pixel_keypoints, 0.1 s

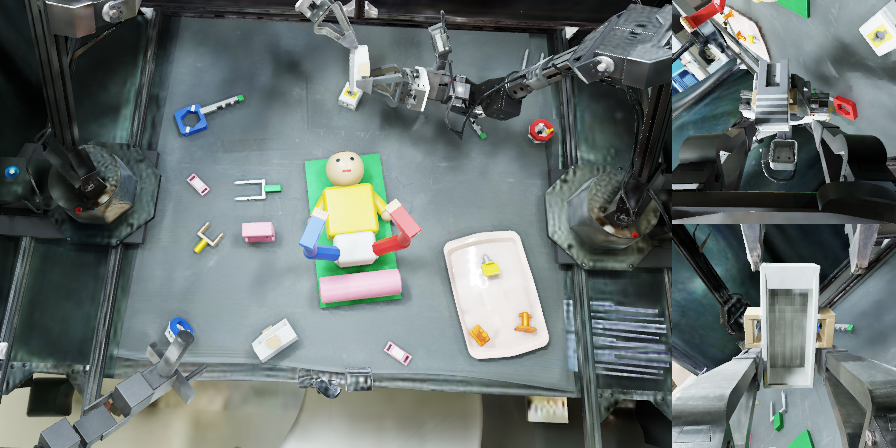R 46 -254 869, -98 -18 -10, 0 -49 87, 32. L 28 -315 851, 76 60 24, 7 -44 89, 54. Camera 909, 1 -28 -96

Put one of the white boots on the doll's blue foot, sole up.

R591304499526285515526281483 L463157499517227496515234501
